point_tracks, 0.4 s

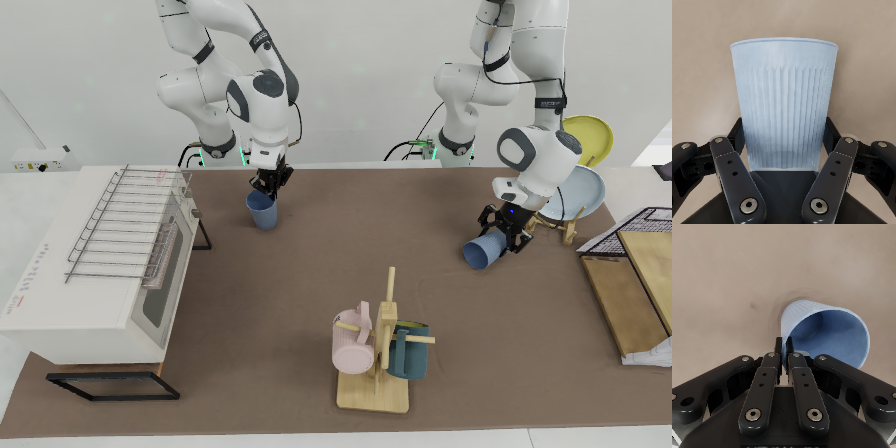R -181 -83 1091, -9 65 75, -78 43 -46, 6. L 436 61 1068, -23 71 66, -57 -65 50, 73. Camera 916, 1 -61 -80
0: (271.1, 162.7, 1.000)
1: (276.7, 193.3, 1.097)
2: (268.9, 196.8, 1.085)
10: (514.3, 214.7, 0.988)
11: (478.6, 234.8, 1.091)
12: (504.2, 257.2, 1.045)

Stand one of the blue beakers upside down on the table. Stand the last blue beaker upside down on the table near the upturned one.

0: (267.9, 144.4, 0.950)
1: (273.2, 178.4, 1.045)
2: (266.9, 181.1, 1.036)
10: (523.3, 199.2, 0.943)
11: (490.8, 226.0, 1.036)
12: (506.0, 239.0, 1.010)
